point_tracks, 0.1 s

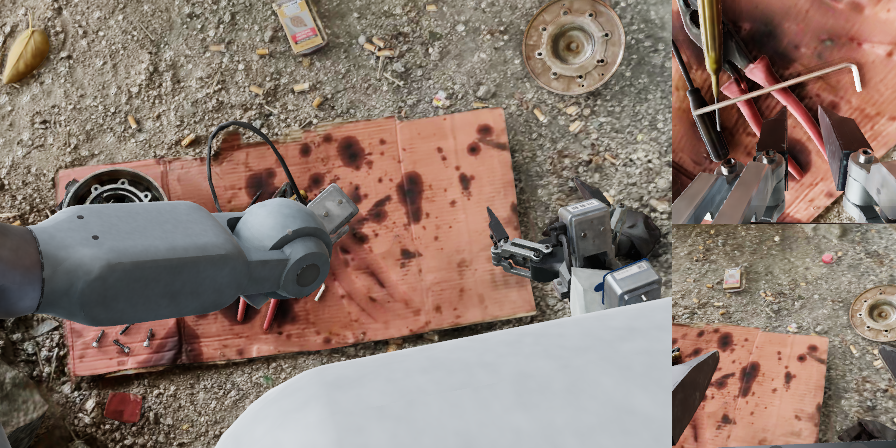R 214 -33 975, -25 -63 73, 95 -31 6, 101. L -58 56 1155, -2 11 99, 68 73 -6, 20. Camera 1205, 0 -23 -97
0: (580.7, 266.8, 0.887)
1: (479.2, 210.7, 0.971)
2: (582.7, 176.8, 0.978)
10: (288.1, 260.7, 1.036)
11: (301.7, 278.0, 1.154)
12: (280.9, 255.2, 1.157)

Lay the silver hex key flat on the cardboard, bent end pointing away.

10: (292.5, 257.2, 1.043)
11: (302.8, 275.6, 1.161)
12: (283.5, 253.2, 1.163)
